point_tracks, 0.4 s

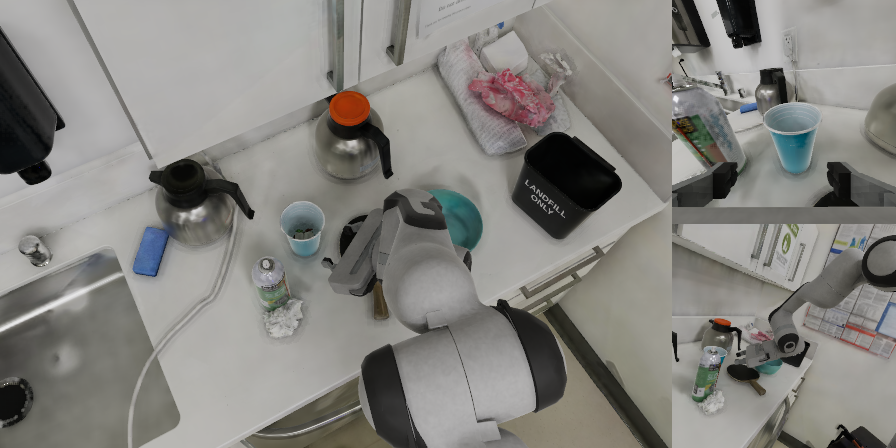R 5 45 1208, -80 -13 59, 48 -73 49, 78. Camera 1212, -1 -46 -89
0: (388.3, 255.3, 1.138)
1: (327.0, 264.1, 1.184)
2: (349.8, 228.6, 1.232)

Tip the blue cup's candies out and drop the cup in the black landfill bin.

0: (384.2, 257.7, 1.166)
1: (325.3, 262.8, 1.219)
2: (348.9, 226.3, 1.257)
